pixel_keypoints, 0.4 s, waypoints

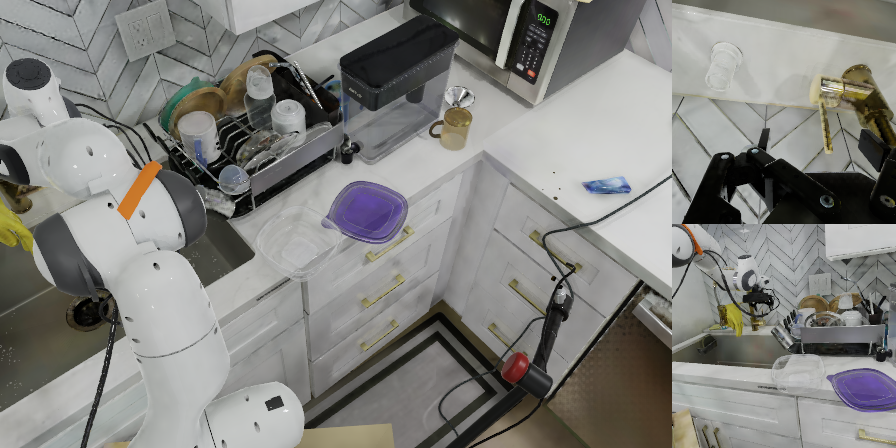R -654 -163 1259, -39 27 88, -67 57 -47, 89. Camera 1026, 0 -62 -78

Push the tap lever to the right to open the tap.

R204361521228373519186411520
